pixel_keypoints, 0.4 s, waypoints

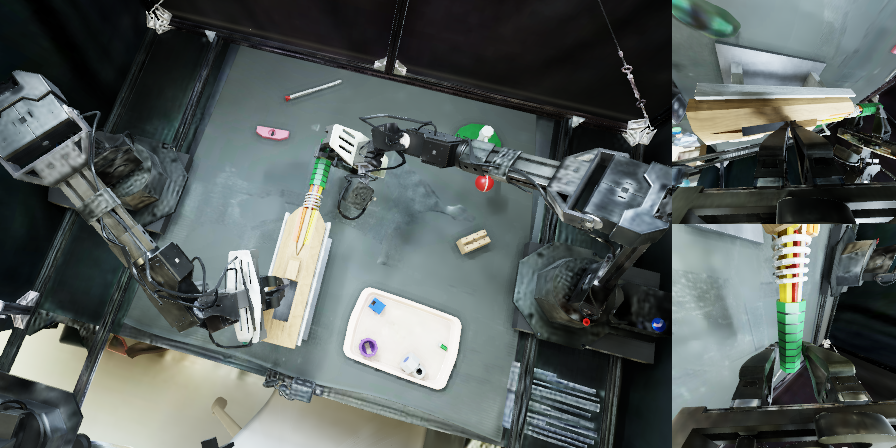R -23 -135 881, -69 5 72, -69 -33 -64, 30. L -93 112 797, 46 -8 89, -11 -99 -3, 0. Camera 936, 0 -25 -97

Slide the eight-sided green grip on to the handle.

R531393498491411488485404510 L408613500449582500451598500
